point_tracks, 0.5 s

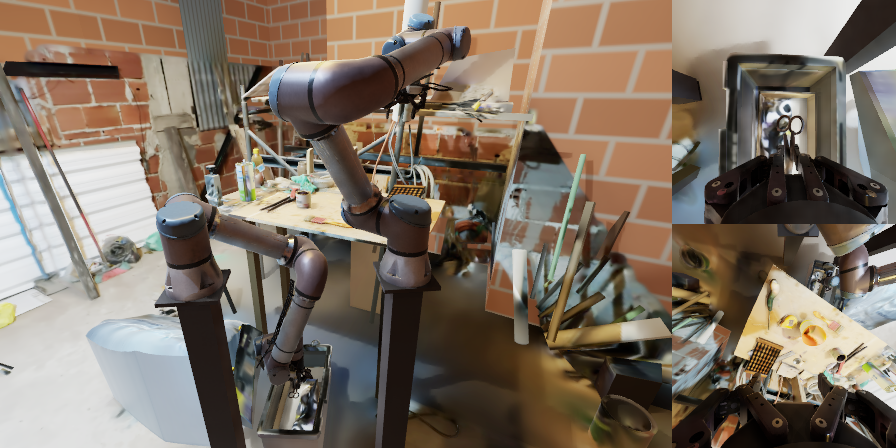R 227 -381 1152, -5 62 78, -100 1 -8, 87. L -173 702 1403, 0 92 39, -100 -4 9, 18. Camera 1443, -1 -92 -39
0: (406.9, 85.9, 1.058)
1: (413.9, 118.1, 1.156)
2: (384.6, 117.7, 1.148)
10: (295.0, 363.9, 1.356)
11: (292.2, 384.3, 1.404)
12: (300.6, 385.0, 1.401)

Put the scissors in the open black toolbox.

10: (295.4, 369.4, 1.367)
11: (294.5, 389.5, 1.415)
12: (299.0, 389.8, 1.413)
